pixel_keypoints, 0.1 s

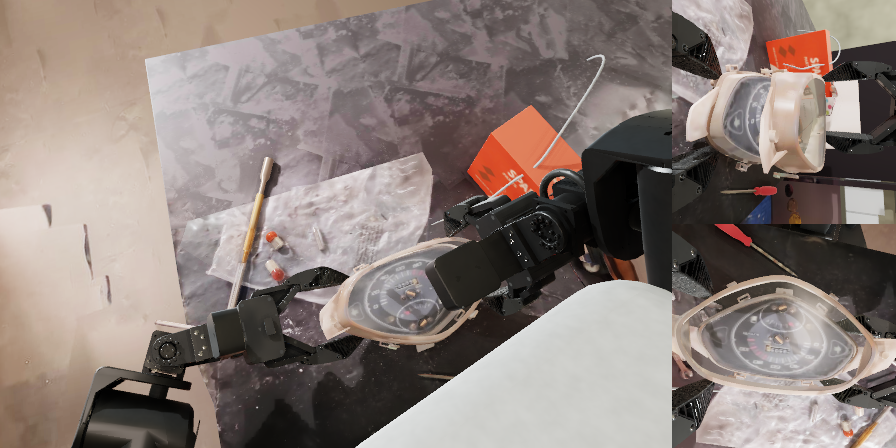R 163 52 668, -18 26 95, -46 -87 15, 79. L 30 112 729, 93 -18 31, 25 94 -21, 66. Camera 783, 0 -29 -96

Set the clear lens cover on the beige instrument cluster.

R676526500641588505617527495 L437654500529662502515584498
